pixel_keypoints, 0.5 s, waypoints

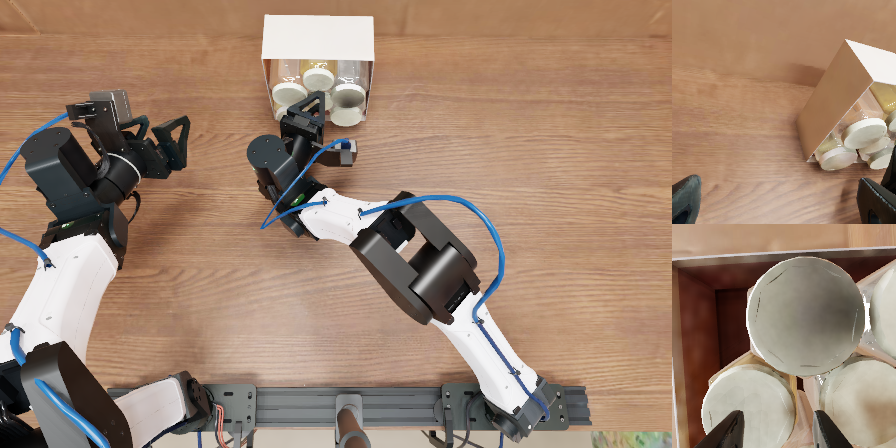R -31 -214 769, 35 -87 34, -7 34 94, 34. L -266 -154 668, 30 -73 61, 93 8 -36, 77. Camera 791, 2 -31 -95

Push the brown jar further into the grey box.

R452437445481324419478368470 L281428500353351502306352500
